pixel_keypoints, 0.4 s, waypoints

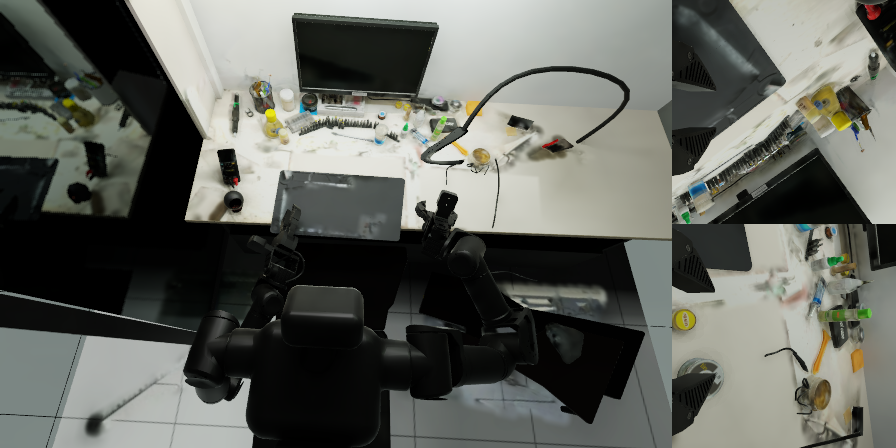R 341 -57 1162, 22 -41 89, 95 29 -10, 77. L -154 -47 1207, 12 -77 63, 62 -44 -65, 35. Camera 1170, 2 -37 -93

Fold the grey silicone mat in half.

R602498500585470500616484499 L458551497463498480457511494
